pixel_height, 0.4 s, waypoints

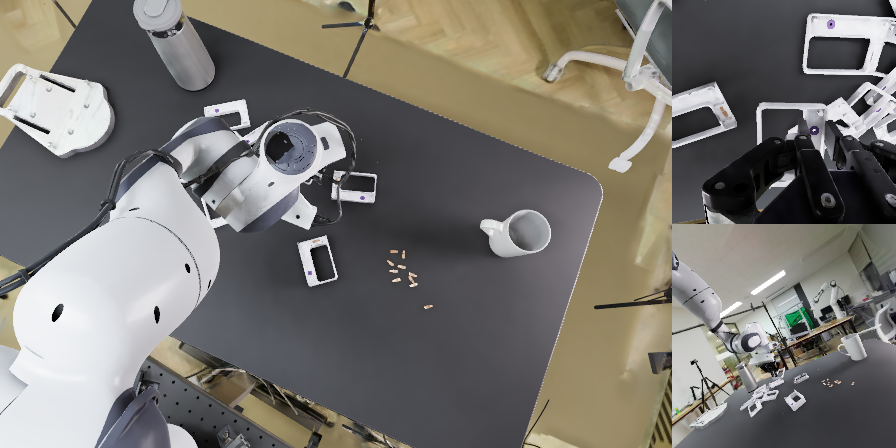R -90 869 301, -10 96 27, -91 -19 36, 21. Camera 964, 0 98 20, 100 0 0

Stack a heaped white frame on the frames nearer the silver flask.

R315171094496441484480
